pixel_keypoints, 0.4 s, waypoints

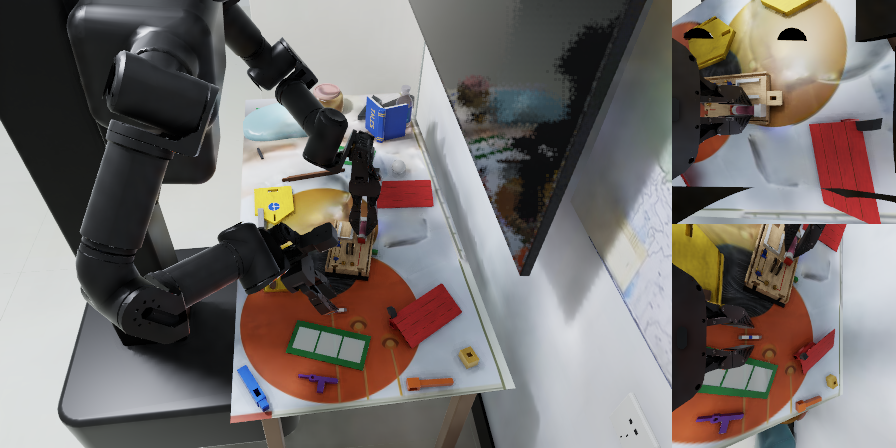R -12 185 1214, 49 57 66, 10 71 -70, 36. L 72 14 1375, -2 83 56, 99 10 -11, 18. Camera 1032, 0 -70 -71

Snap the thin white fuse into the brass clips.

R473584507498608506500634510 L528451502530509503523508501
